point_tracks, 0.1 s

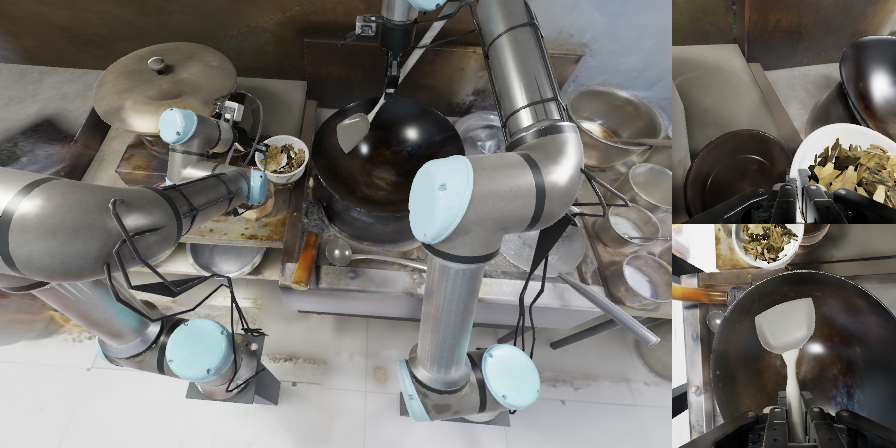R 130 -321 858, -1 64 77, 7 -77 64, 16. L -204 -218 1007, 43 -4 90, 86 33 -39, 5. Camera 888, 2 -51 -86
0: (395.7, 42.2, 0.766)
1: (389.2, 97.0, 0.847)
2: (388.8, 89.2, 0.870)
10: (236.5, 140.9, 0.899)
11: (268.5, 149.1, 1.002)
12: (261.6, 146.9, 1.012)

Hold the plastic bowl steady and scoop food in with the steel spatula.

0: (402.1, 42.5, 0.765)
1: (394.2, 95.4, 0.851)
2: (394.1, 91.1, 0.864)
10: (236.1, 138.1, 0.891)
11: (267.6, 146.5, 0.995)
12: (262.1, 144.8, 1.003)
